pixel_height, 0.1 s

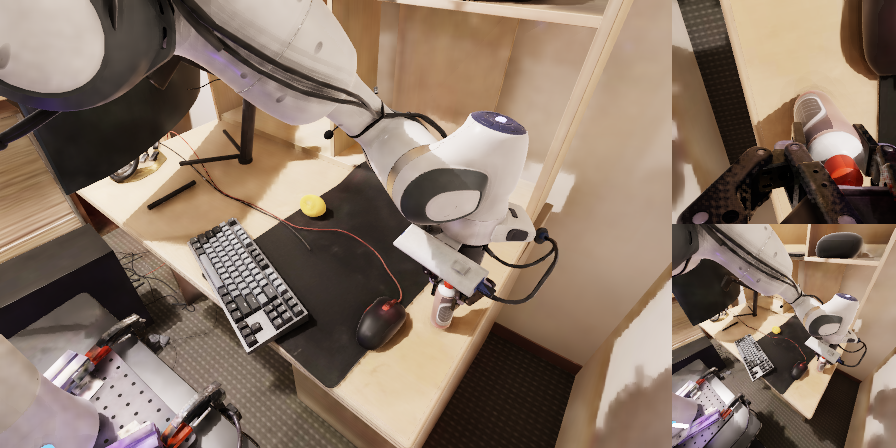R 198 541 425, -1 100 0, -63 0 77, 40. Camera 619, -1 65 76, 100 1 0

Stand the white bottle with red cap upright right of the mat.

R446297078500500500461
